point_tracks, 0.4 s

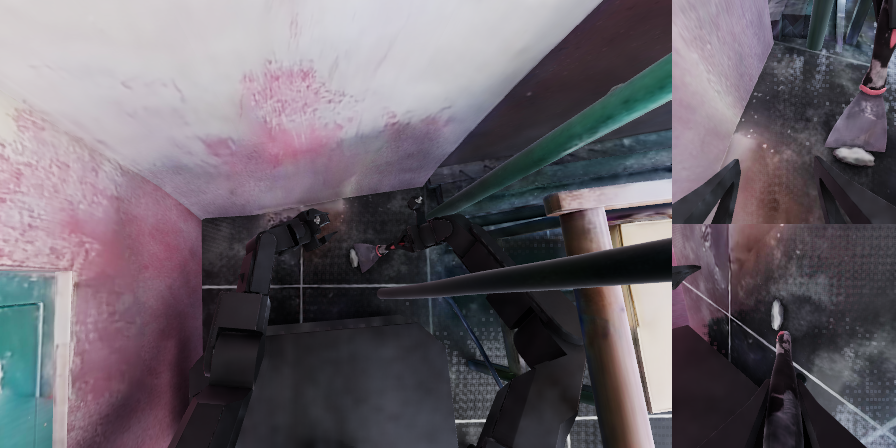R 178 56 1006, -62 30 73, 73 -12 67, 20. L -19 0 1031, 72 -24 65, 41 90 -12, 55. Camera 1138, 4 -16 -99
0: (435.3, 232.0, 0.919)
1: (395.6, 245.3, 0.993)
2: (404.4, 243.0, 1.020)
10: (295.7, 235.1, 0.954)
11: (334.6, 236.1, 1.027)
12: (323.8, 212.3, 1.036)

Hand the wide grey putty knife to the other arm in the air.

0: (432.3, 232.1, 0.905)
1: (394.1, 244.8, 0.985)
2: (398.7, 243.6, 0.999)
10: (295.6, 235.1, 0.953)
11: (334.6, 236.3, 1.027)
12: (323.7, 212.1, 1.036)
